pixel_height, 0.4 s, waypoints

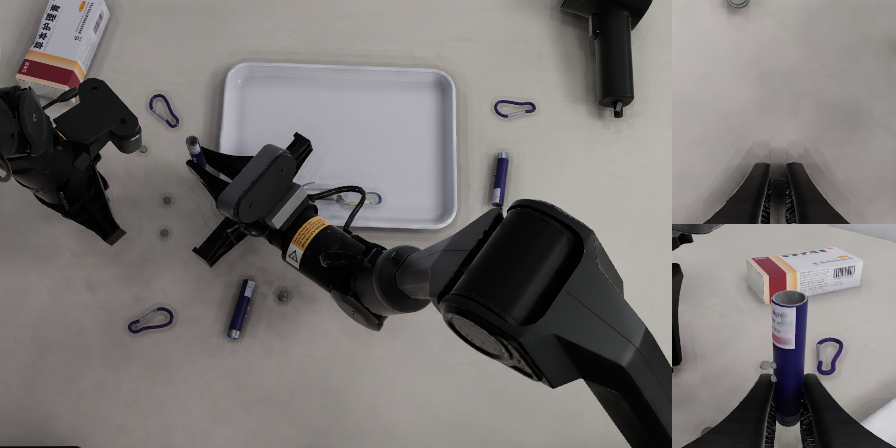R -125 807 344, -77 19 60, 62 1 79, 12. L -247 843 321, 12 99 8, 67 -1 -75, 7. Camera 856, 1 94 33, 100 -1 0

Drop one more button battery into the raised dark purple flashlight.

R205165049500500500495 L095189034500499500495
